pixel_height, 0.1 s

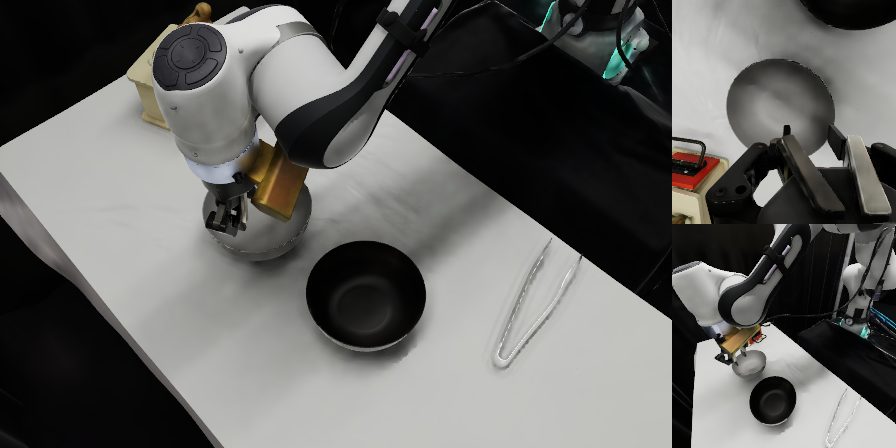R -131 715 490, 1 99 17, -27 16 -95, 44. Camera 842, 0 84 55, 100 0 0

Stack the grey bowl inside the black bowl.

R241230110503490496501
